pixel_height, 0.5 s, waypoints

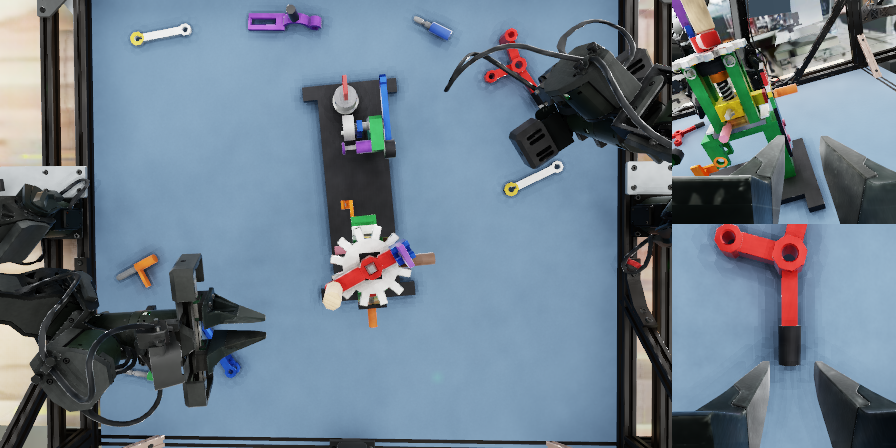R 306 652 165, -8 93 37, 79 -17 59, 26. L -118 536 -141, 99 14 3, -1 28 -96, 21. Camera 697, -3 100 -2, 100 3 0

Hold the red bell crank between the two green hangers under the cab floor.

R545102018499501499501 L256327162500500500501
